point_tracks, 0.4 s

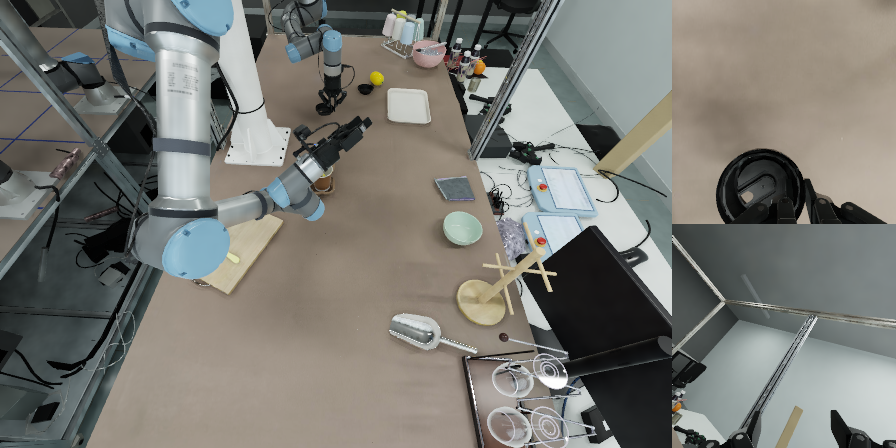R 76 -282 783, 76 -65 -4, 28 38 -88, 75. L -16 -559 1395, -1 57 82, 100 6 -3, 17. Camera 914, 1 -57 -82
0: (330.4, 149.2, 0.788)
1: (358.0, 118.9, 0.825)
2: (370.7, 121.2, 0.741)
10: (332.6, 84.2, 1.297)
11: (336.5, 108.5, 1.394)
12: (328.9, 108.1, 1.396)

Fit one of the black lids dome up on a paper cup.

0: (330.4, 149.2, 0.788)
1: (358.0, 119.0, 0.824)
2: (370.6, 121.2, 0.741)
10: (331.8, 82.0, 1.269)
11: (334.0, 108.3, 1.359)
12: (329.8, 108.3, 1.359)
